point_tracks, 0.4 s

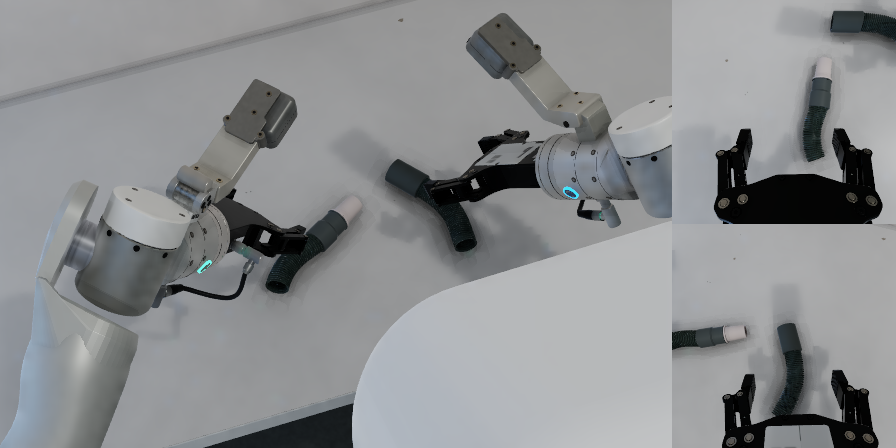R 126 -57 944, -48 -3 88, 73 -56 39, 72. L -72 -8 910, 29 -11 95, 86 47 -21, 72. Camera 842, 0 -57 -82
0: (543.7, 163.6, 0.839)
1: (430.4, 192.7, 0.926)
2: (493.4, 142.7, 0.962)
10: (208.8, 230.2, 0.796)
11: (301.9, 238.1, 0.901)
12: (221.1, 193.0, 0.920)

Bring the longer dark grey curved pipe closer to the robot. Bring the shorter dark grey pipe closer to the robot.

0: (541.9, 153.9, 0.844)
1: (437.7, 198.1, 0.934)
2: (499.4, 147.8, 0.970)
10: (229.4, 219.6, 0.801)
11: (320.2, 246.8, 0.902)
12: (242.7, 200.5, 0.928)
